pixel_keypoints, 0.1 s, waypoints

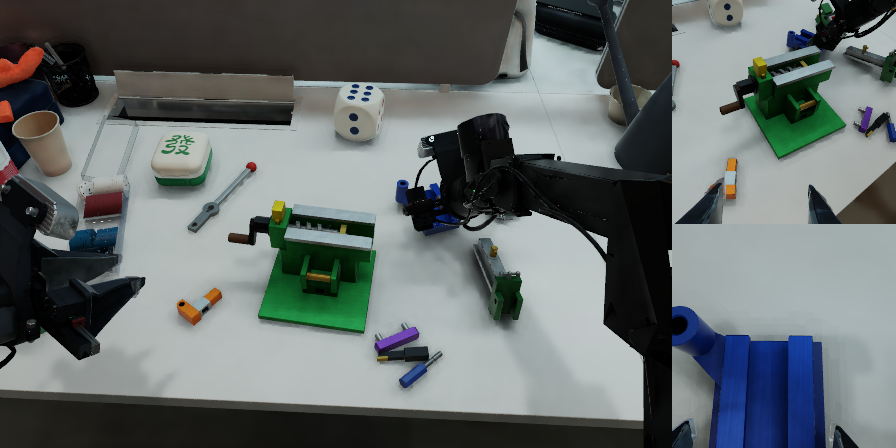R 162 -29 815, -20 7 98, 95 -23 21, 69. L -207 48 491, 60 -20 77, 77 42 -49, 43. Camera 616, 0 -68 -73

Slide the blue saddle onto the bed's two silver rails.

R636459505588478510616468499 L145640502302596504268554499
